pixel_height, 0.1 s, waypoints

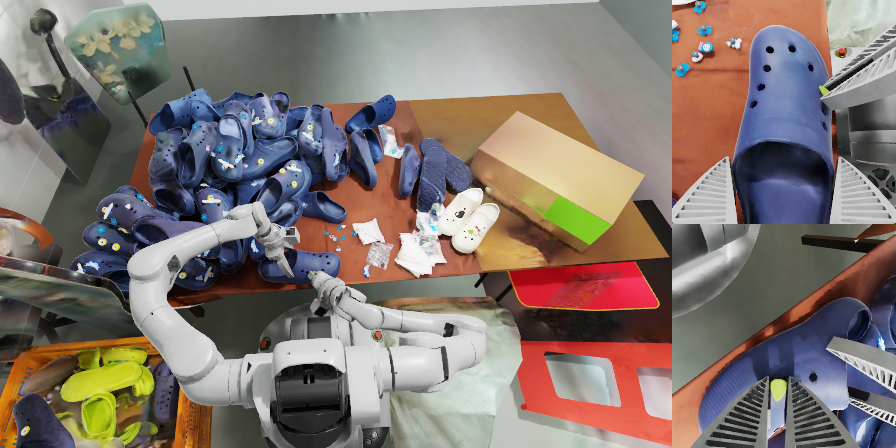R -91 1232 579, -37 70 61, -78 -59 20, 17. L -180 1224 634, 26 97 2, 7 0 -100, 107. Camera 1298, 0 84 55, 100 1 0

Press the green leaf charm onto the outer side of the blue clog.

R313275066500500500513 L291263073499500501493
